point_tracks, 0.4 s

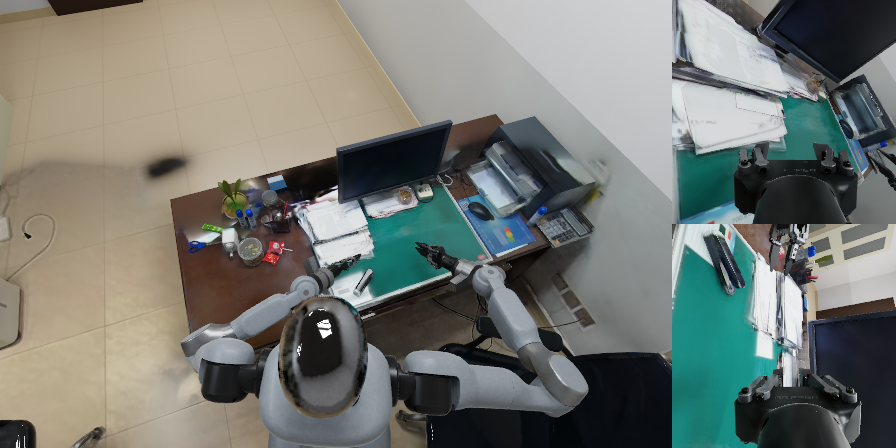R 311 85 1337, -63 -37 69, -14 -81 -56, 22. L 69 129 1372, 58 -31 75, 68 -31 -66, 66. Camera 1357, 0 -52 -86
0: (443.6, 260.0, 1.255)
1: (417.3, 250.5, 1.349)
2: (417.2, 242.0, 1.325)
10: (335.8, 269.4, 1.282)
11: (361.6, 254.0, 1.343)
12: (345.9, 259.5, 1.400)

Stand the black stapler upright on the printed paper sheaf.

0: (443.6, 260.0, 1.255)
1: (417.4, 250.5, 1.349)
2: (417.3, 242.0, 1.325)
10: (339.5, 274.8, 1.263)
11: (365.7, 263.3, 1.333)
12: (347.1, 263.0, 1.383)
